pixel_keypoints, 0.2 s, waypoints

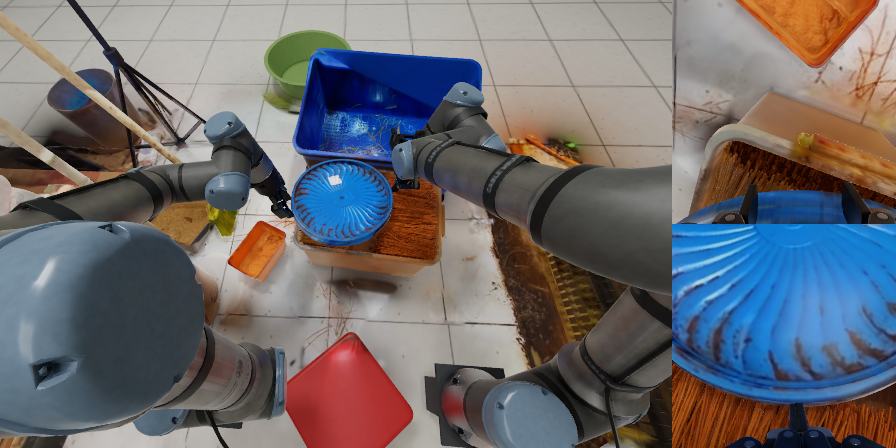R 180 -108 834, -33 55 76, -18 -83 52, 0. L -139 -50 807, 28 46 84, -19 -83 52, 61. Camera 1015, -3 -45 -89

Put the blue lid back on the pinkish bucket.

R579403496558450495556443495 L431440495451462493453490499
